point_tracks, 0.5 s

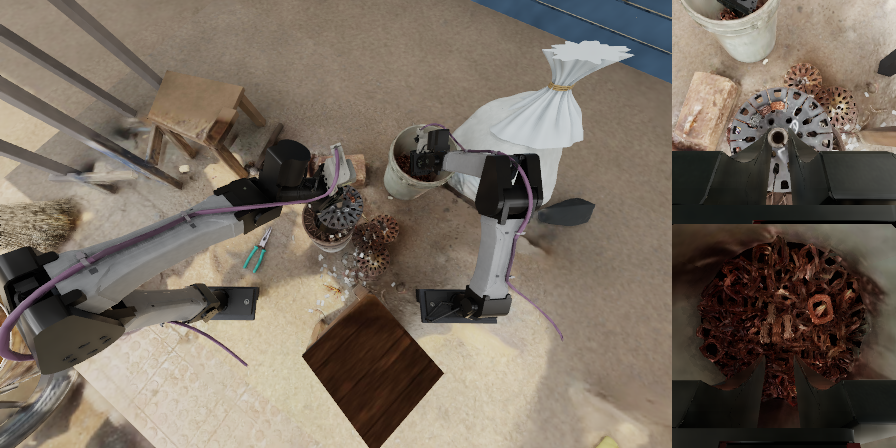R 345 -236 850, -6 -27 96, 99 -12 3, 30. L 11 -76 512, 81 -12 57, 29 93 -22, 15. Camera 884, 0 -24 -97
0: (426.9, 171.5, 0.734)
1: (407.4, 172.0, 0.849)
2: (418.3, 170.8, 0.851)
10: (299.1, 197.9, 0.444)
11: (342.0, 201.9, 0.508)
12: (338.1, 190.3, 0.516)

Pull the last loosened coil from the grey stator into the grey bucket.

0: (453.7, 136.6, 0.556)
1: (423.9, 141.7, 0.669)
2: (437.7, 140.1, 0.671)
10: (298.8, 198.8, 0.448)
11: (340.3, 200.4, 0.515)
12: (338.2, 193.8, 0.519)
